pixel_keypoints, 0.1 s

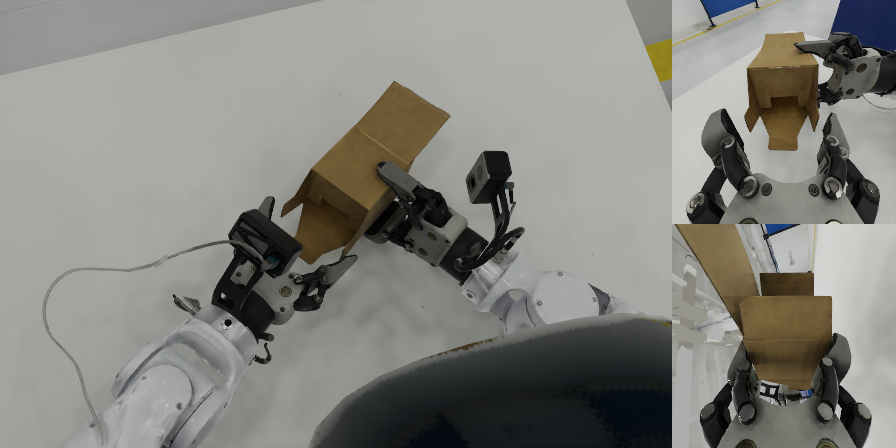R 46 -40 943, -78 -59 18, -16 47 87, 93. L -28 6 917, 60 -66 46, 78 60 -17, 102. Camera 1025, 0 -28 -96

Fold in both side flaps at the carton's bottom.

R621541500547419511532477490 L414607505510530507455467500
